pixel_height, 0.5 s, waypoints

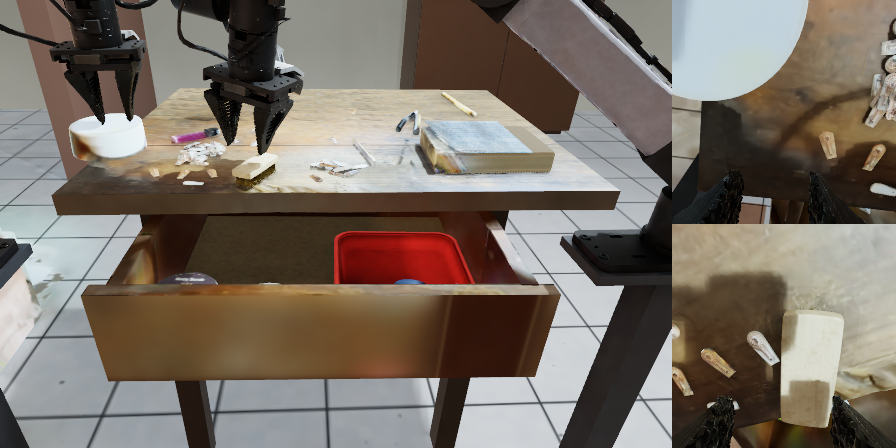R -116 222 610, -14 99 5, 91 15 -39, 50. L -298 196 637, 1 100 2, 99 -1 16, 35. Camera 279, 1 50 87, 100 -2 0

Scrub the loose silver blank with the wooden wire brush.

R250141057499500498499 L112114082498500501499
